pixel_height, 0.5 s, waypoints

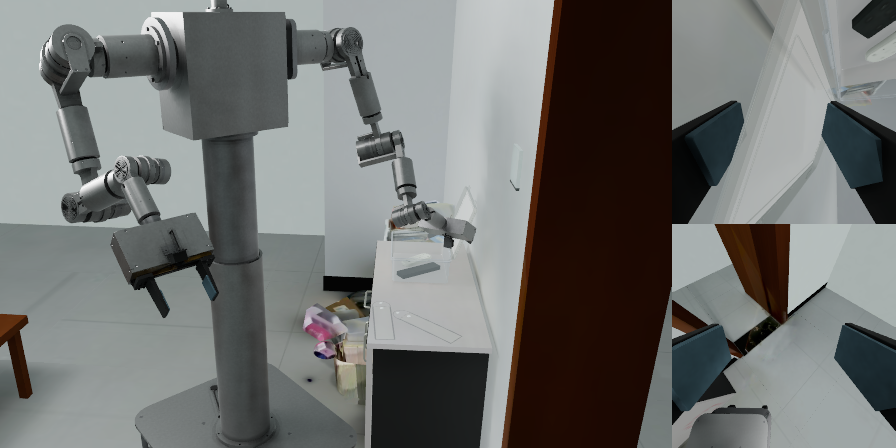R -252 466 904, 49 66 -57, -76 1 -64, 82. L 395 683 1756, 54 53 65, -79 5 61, 61. Base. Camera 845, 0 34 94, 100 0 0

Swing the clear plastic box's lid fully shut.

R188299379500500500500 L456233177494491490488 B500500500
